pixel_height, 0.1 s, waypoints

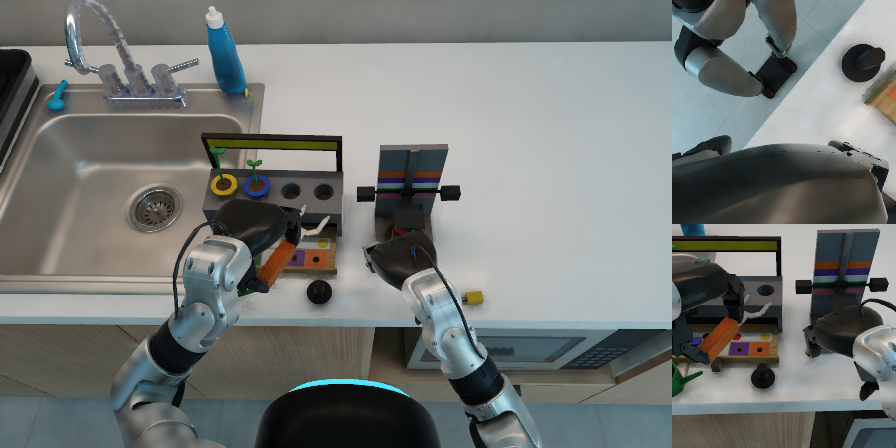R 72 685 286, -15 97 -20, -62 6 78, 91, tips -44 27 119, -48 130 116, -61 44 48. L -90 602 298, 39 90 -19, 50 -3 86, 67, tips 43 47 124, 47 123 118, 60 45 47. Camera 722, -2 86 51, 100 2 0

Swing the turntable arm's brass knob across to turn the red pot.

R390289035501501497504t500501500i500499500 L281263120501501500487i500500500
